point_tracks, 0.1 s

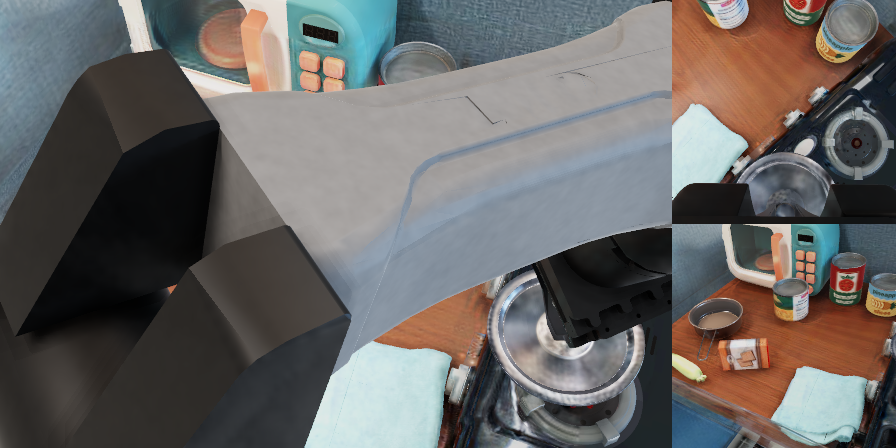R 150 64 533, -15 19 97, 91 -35 21, 15. Camera 579, 0 -58 -81
0: (673.0, 305.5, 0.417)
1: (547.9, 334.5, 0.530)
2: (594.1, 314.2, 0.537)

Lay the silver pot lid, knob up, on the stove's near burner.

0: (694.1, 328.5, 0.426)
1: (567.3, 348.5, 0.538)
2: (592.9, 336.9, 0.543)
